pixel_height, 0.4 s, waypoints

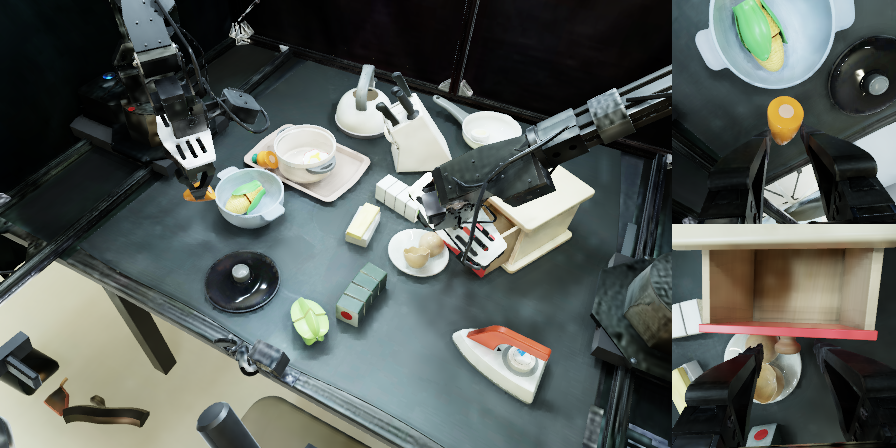R 180 572 476, 25 88 39, 60 17 -78, 45. L -222 523 545, 2 100 3, 49 1 -87, 27. Camera 631, 0 75 67, 100 0 0

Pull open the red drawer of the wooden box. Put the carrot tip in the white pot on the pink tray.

R451240066500499500501 L223160123497508510487
